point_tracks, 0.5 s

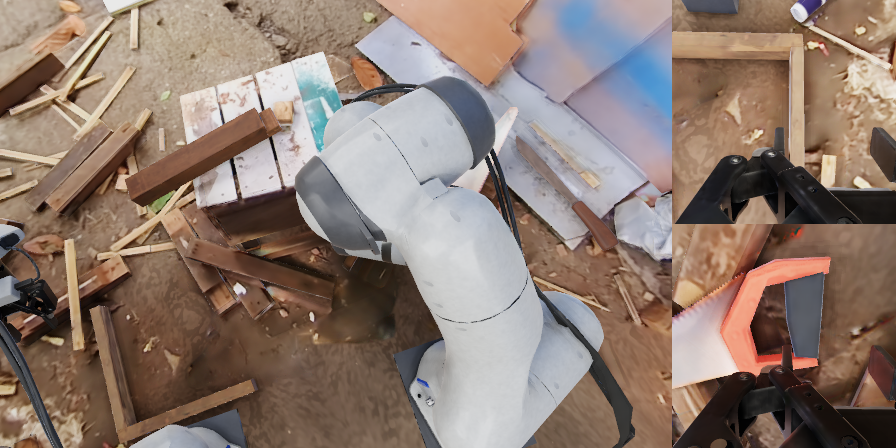R 205 1 1129, 28 22 93, -82 57 11, 59. L -570 202 883, 20 74 64, -93 35 -11, 65. Camera 1187, 0 -32 -95
0: (414.2, 212.2, 1.017)
1: (433.9, 215.1, 1.125)
2: (406.7, 233.5, 1.133)
10: (-6.4, 289.1, 0.806)
11: (13.2, 338.9, 0.878)
12: (58.3, 322.1, 0.888)

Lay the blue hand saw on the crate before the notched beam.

0: (415.8, 209.7, 1.019)
1: (436.1, 212.0, 1.126)
2: (408.8, 230.6, 1.136)
10: (-6.8, 289.2, 0.806)
11: (12.8, 339.1, 0.878)
12: (58.2, 322.1, 0.888)
